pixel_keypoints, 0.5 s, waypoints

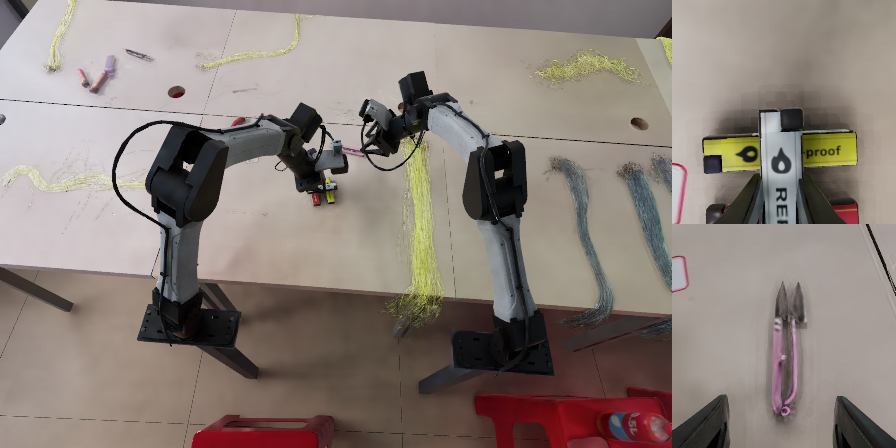R 85 -219 1018, -68 17 71, 27 -84 47, 52. L -37 -98 982, 40 39 83, 18 86 -48, 18. Camera 846, 1 -48 -88

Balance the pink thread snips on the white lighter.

R552359528515395528521370524 L463404491488456485483426499
